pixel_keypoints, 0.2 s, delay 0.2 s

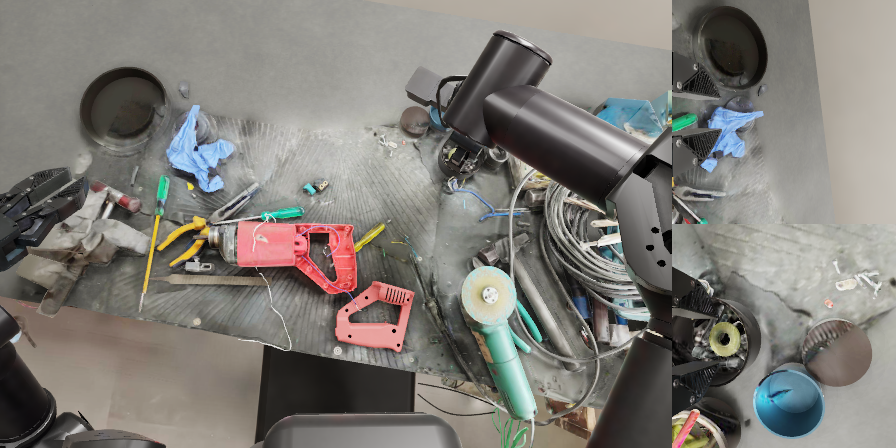R 251 -135 867, 15 15 98, 57 -82 4, 40. L -400 -64 670, 39 -59 71, 89 45 -12, 27. Camera 866, 0 -19 -98

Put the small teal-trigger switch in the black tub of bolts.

R638357465619412469638370470 L165508500250446501227428500
